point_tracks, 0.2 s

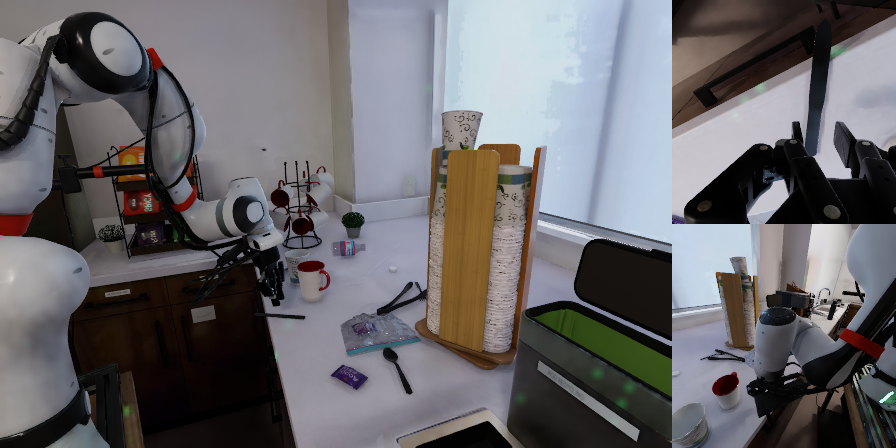R -164 211 939, 21 95 24, 20 -28 94, 34. Camera 512, -4 -96 -27
0: (266.9, 259.7, 0.910)
1: (274.4, 303.8, 0.914)
2: (281.3, 294.4, 0.964)

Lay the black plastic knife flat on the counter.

0: (274.8, 270.6, 0.921)
1: (282.5, 314.0, 0.925)
2: (288.6, 304.3, 0.975)
